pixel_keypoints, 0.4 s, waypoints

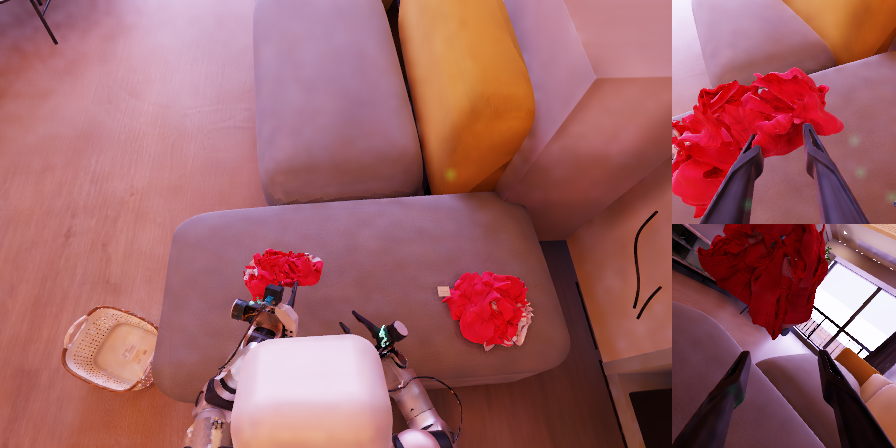R 30 225 931, -71 -71 5, 64 -66 -40, 42. L -99 129 854, 27 -65 71, 96 26 -13, 25. Camera 1120, 0 -44 -90

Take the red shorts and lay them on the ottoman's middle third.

R545695501498651502518625499 L430660494457591495448587492
